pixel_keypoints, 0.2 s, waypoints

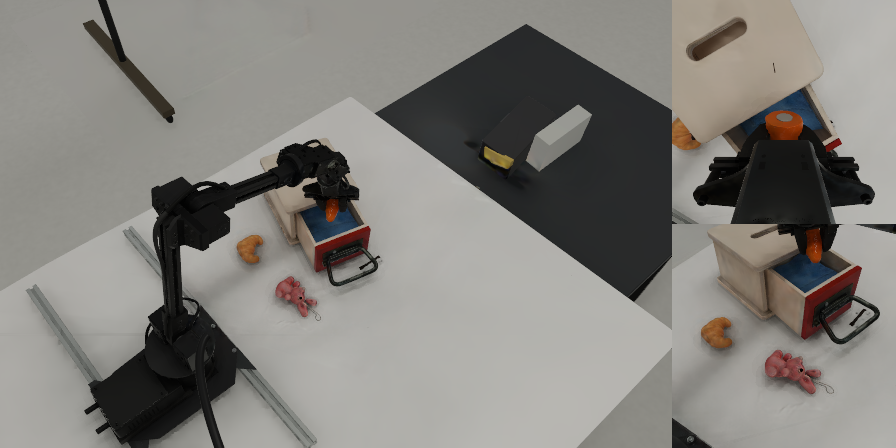R -6 -39 1114, 7 42 91, 99 5 -11, 27. Camera 1005, 0 -60 -80

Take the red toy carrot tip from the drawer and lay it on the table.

R490420497492468496503469499
